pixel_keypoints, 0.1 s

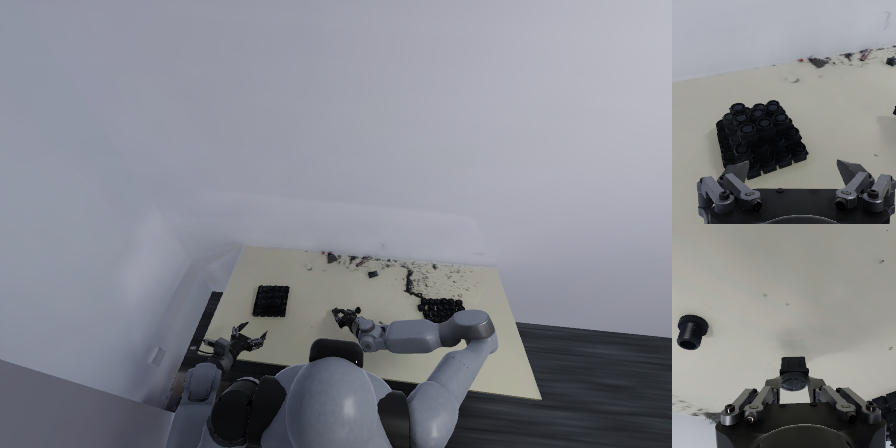R 3 408 1255, -45 -2 89, -82 40 -40, 28. L -316 415 1087, 30 -19 94, 92 31 -23, 90. Camera 1266, 3 -65 -76

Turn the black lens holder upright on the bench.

R513644506504629503497634507
